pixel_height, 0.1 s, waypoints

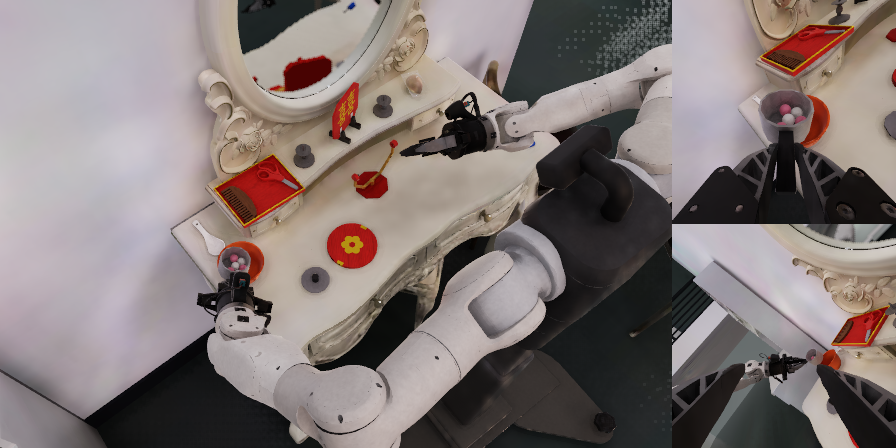R 164 946 759, -93 -9 -35, -28 80 53, 74. L -225 1106 527, -18 62 77, 96 29 0, 16. Camera 1357, 0 85 52, 100 0 0

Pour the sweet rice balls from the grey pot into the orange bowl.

R415153410500500500501 L228282253499505503484
